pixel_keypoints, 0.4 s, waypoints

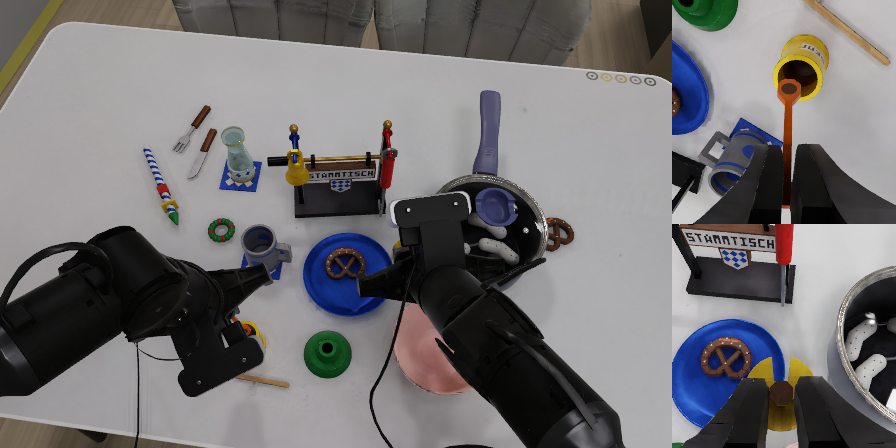R 91 37 591, -11 -23 97, 99 -13 8, 11. L -133 99 582, 8 26 96, -92 40 -3, 4. Camera 698, 0 -50 -87

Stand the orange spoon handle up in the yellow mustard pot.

R609602500568549501584545499 L350615527380637522394627522
